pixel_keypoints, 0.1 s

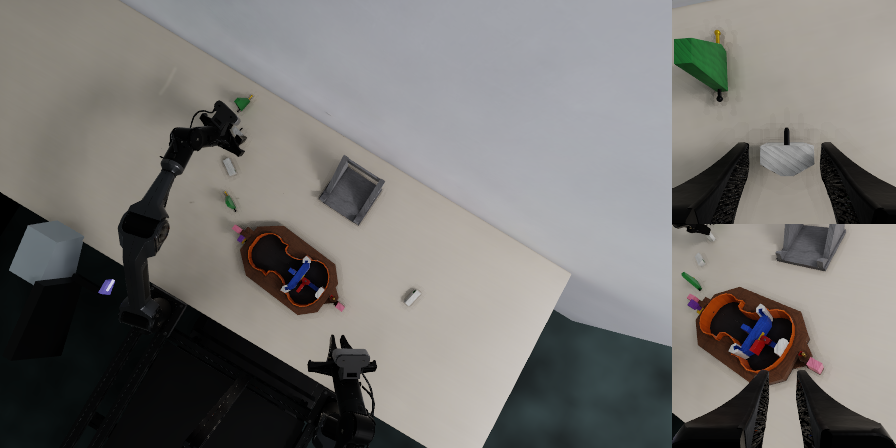R 5 290 1050, -16 -60 78, 96 9 27, 20. L -305 -278 1295, 36 -27 89, 71 70 -7, 54. Camera 1314, -1 -8 -100

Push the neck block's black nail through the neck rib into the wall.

R511739500493674499510675501 L378369503410374503396352502
